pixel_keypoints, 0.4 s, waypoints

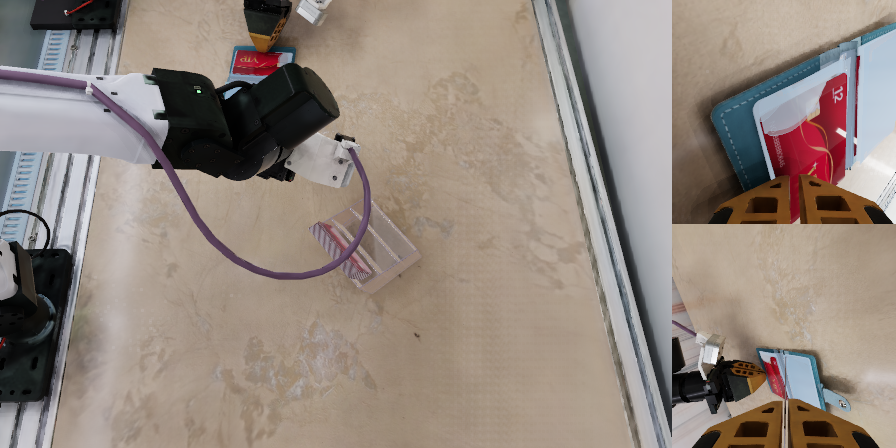R -51 -124 744, 24 -29 93, -32 88 35, 0. L -119 -293 960, -18 90 39, -19 36 -91, 0. Camera 753, 1 -44 -90

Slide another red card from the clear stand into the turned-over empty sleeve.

R427346574453303559452320558 L436133519424240530427236529
